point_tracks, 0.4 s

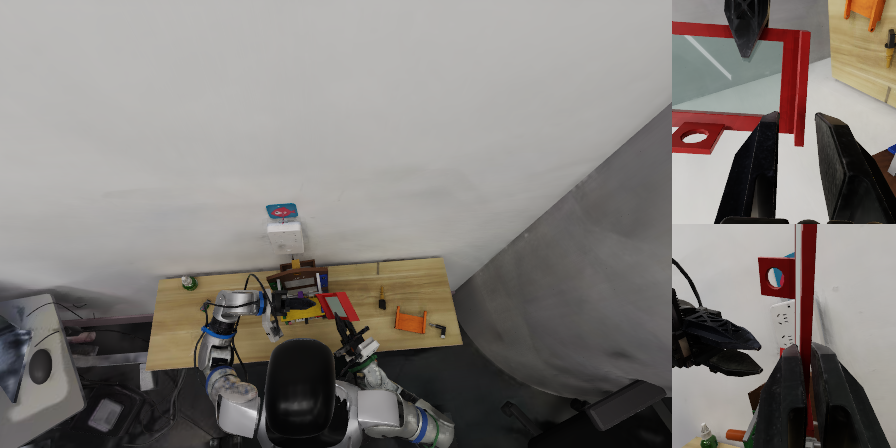R 6 226 883, -46 -89 1, 80 -41 44, 4. L -67 201 897, 93 7 37, -38 22 90, 17. Camera 1205, 2 -43 -90
0: (360.7, 359.1, 0.882)
1: (334.4, 318.2, 0.878)
2: (342.2, 313.1, 0.889)
10: (261.1, 305.1, 0.852)
11: (306.9, 304.6, 0.914)
12: (311.6, 304.4, 0.880)

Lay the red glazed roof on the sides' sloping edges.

0: (360.6, 359.1, 0.882)
1: (335.1, 317.7, 0.879)
2: (341.6, 313.5, 0.888)
10: (267.7, 305.2, 0.859)
11: (312.5, 304.8, 0.921)
12: (317.5, 304.6, 0.888)
